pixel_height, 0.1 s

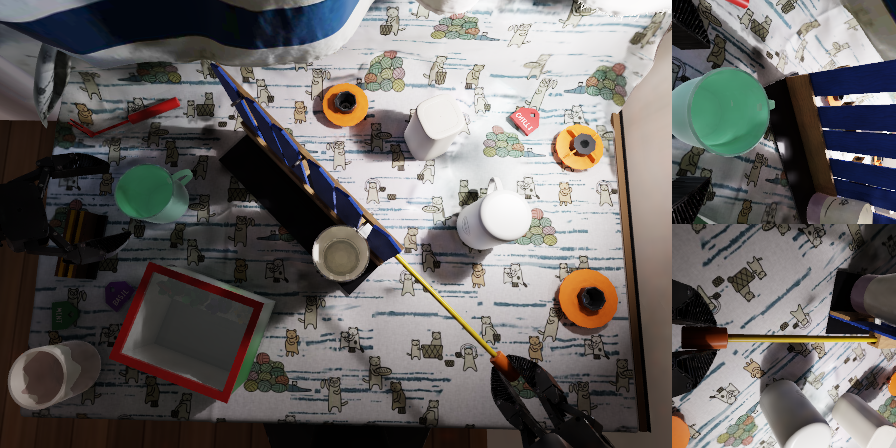R 227 577 -114, -16 83 54, 68 -31 66, 20. L -327 609 131, 76 57 30, 37 0 -93, 105. Camera 691, -1 99 15, 100 1 0

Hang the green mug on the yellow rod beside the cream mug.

R510371114500500500496 L128201075500500500499
